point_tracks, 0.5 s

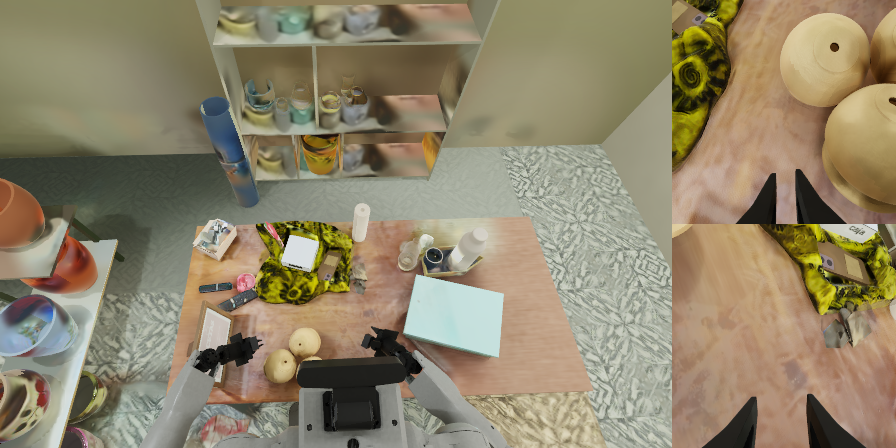R 135 400 1281, -48 -20 85, 36 -93 -2, 30. L -275 428 1246, 63 1 78, 33 90 -28, 12. Camera 1452, 1 -50 -87
0: (392.6, 348.9, 1.179)
1: (370.0, 338.6, 1.281)
2: (374.9, 326.0, 1.281)
10: (230.4, 352.4, 1.153)
11: (260.5, 347.7, 1.241)
12: (258.2, 338.8, 1.250)

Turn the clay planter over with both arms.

0: (390.4, 352.3, 1.188)
1: (367.3, 344.1, 1.289)
2: (368.2, 331.4, 1.281)
10: (227.8, 354.5, 1.152)
11: (255.5, 356.8, 1.241)
12: (256.4, 347.3, 1.248)
